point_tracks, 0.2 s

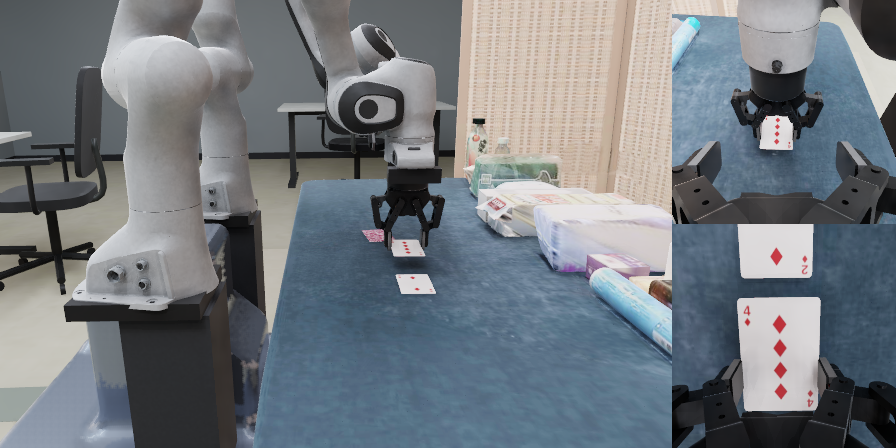R 132 33 1048, 0 95 30, -100 1 -2, 53. L 124 -162 1142, 2 75 -66, -100 -1 -4, 85. Camera 366, -1 -96 -28
0: (408.0, 179.7, 1.012)
1: (424.9, 241.3, 1.048)
2: (386.6, 241.7, 1.047)
10: (391.0, 109.9, 1.221)
11: (370.7, 145.2, 1.139)
12: (421.1, 146.0, 1.144)

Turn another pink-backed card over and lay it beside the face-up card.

0: (407.3, 184.9, 1.017)
1: (414.1, 246.3, 1.052)
2: (397.0, 246.5, 1.052)
10: (391.4, 109.5, 1.222)
11: (370.9, 145.0, 1.141)
12: (421.3, 145.9, 1.145)
